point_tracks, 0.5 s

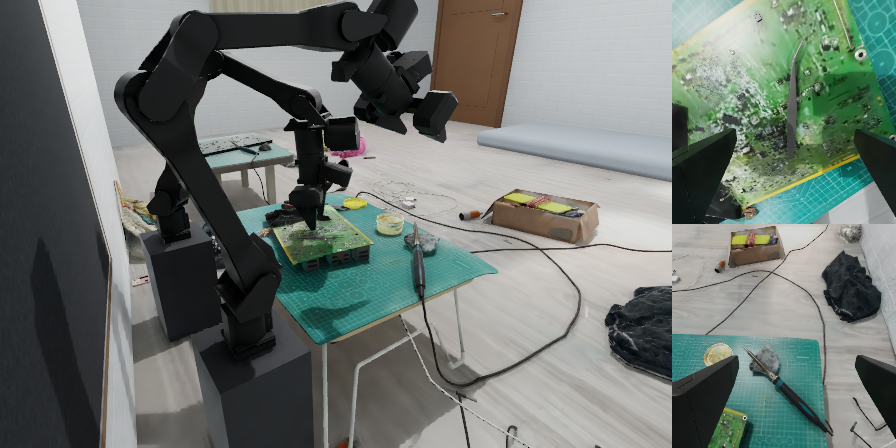R 148 -159 648, 62 41 67, 58 33 -74, 86. L -43 -15 819, 7 93 36, -15 37 -92, 85. Camera 400, 0 -91 -40
0: (383.8, 88.5, 0.568)
1: (399.0, 128.9, 0.687)
2: (444.8, 138.1, 0.609)
10: (310.9, 163.7, 0.776)
11: (311.3, 226.4, 0.771)
12: (320.8, 209.4, 0.868)

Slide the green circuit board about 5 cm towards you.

0: (383.7, 88.5, 0.568)
1: (398.9, 128.9, 0.688)
2: (444.7, 138.2, 0.609)
10: (322.8, 161.7, 0.797)
11: (326.9, 222.6, 0.792)
12: (329.2, 206.3, 0.890)
